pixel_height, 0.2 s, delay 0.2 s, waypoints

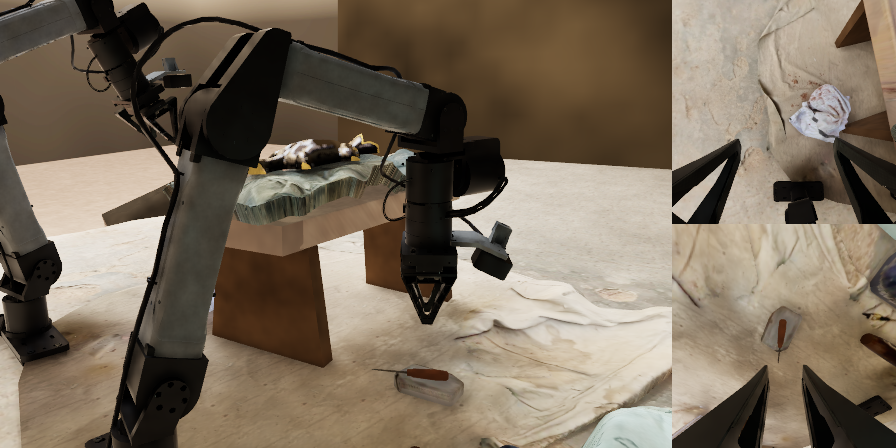R 117 284 688, 3 100 2, -12 2 -99, 36. L -326 98 1074, 37 88 31, 65 0 -76, 98. Camera 415, 0 24 97, 100 0 0

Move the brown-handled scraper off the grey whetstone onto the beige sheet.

R433316116499512503499
